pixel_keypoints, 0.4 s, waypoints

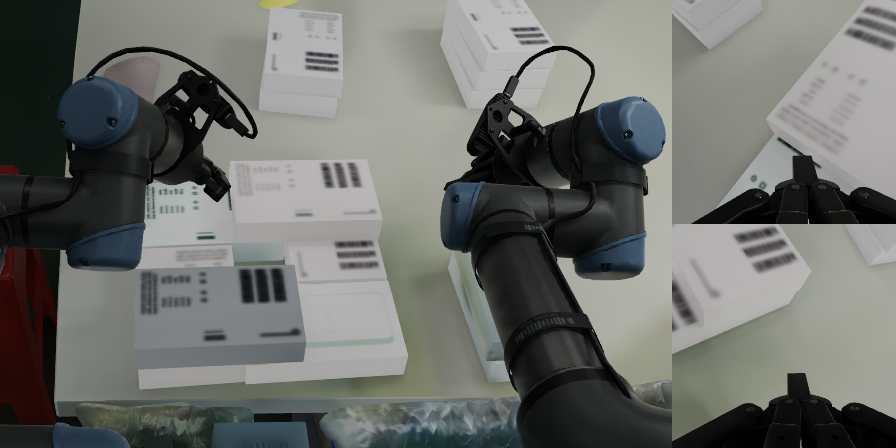R 162 -47 1251, -53 18 83, 43 -79 44, 0. L -161 -65 1223, 27 16 95, 70 64 -31, 1. Camera 924, 11 -72 -69

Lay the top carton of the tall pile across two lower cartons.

R791499449727536460729516458 L340396500383433501375422500
